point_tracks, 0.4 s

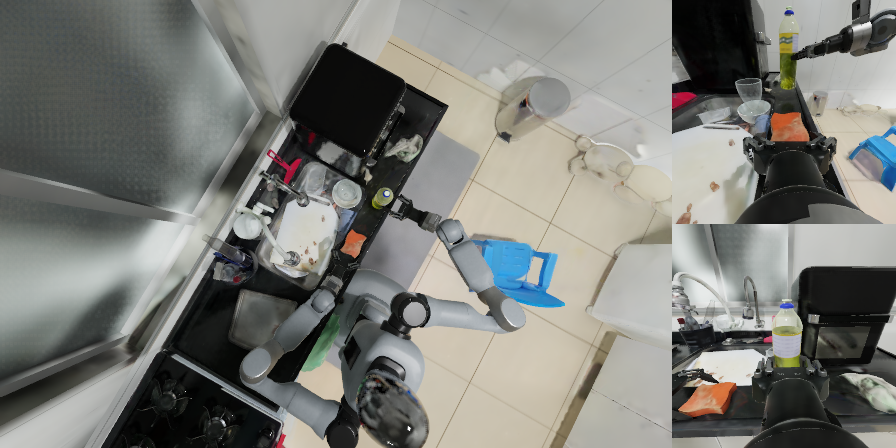R 196 -104 1317, -84 -46 29, 50 -86 6, 53. L 74 99 1441, 44 -74 51, 87 49 -4, 102. Camera 1572, 0 -8 -100
0: (409.3, 212.1, 1.282)
1: (378.9, 206.7, 1.315)
2: (387.5, 191.5, 1.320)
10: (340.9, 267.0, 1.380)
11: (364.0, 252.4, 1.439)
12: (340.7, 239.1, 1.444)

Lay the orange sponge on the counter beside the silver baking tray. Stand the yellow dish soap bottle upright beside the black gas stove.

0: (409.3, 212.1, 1.283)
1: (381.2, 202.6, 1.316)
2: (385.2, 195.6, 1.319)
10: (341.0, 267.1, 1.379)
11: (360.2, 250.2, 1.439)
12: (344.6, 241.4, 1.442)
